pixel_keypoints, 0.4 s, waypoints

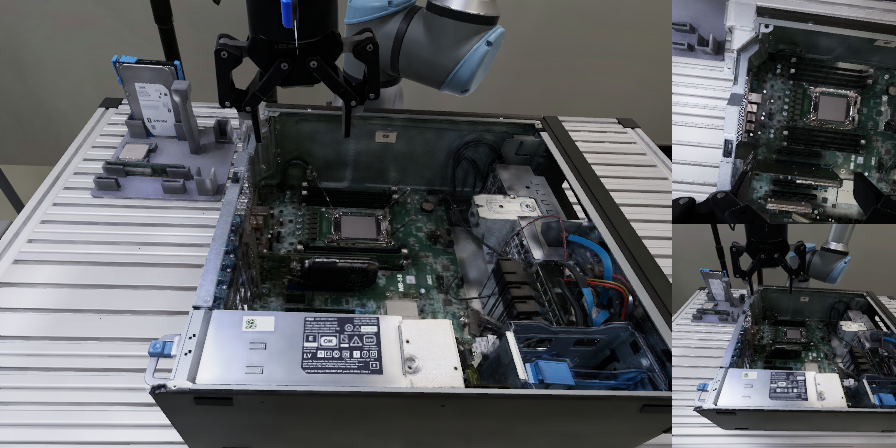R -35 -92 432, -1 65 76, 99 -7 8, 88. Camera 482, 5 -69 -72

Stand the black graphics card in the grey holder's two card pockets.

R467270536426451493513402558
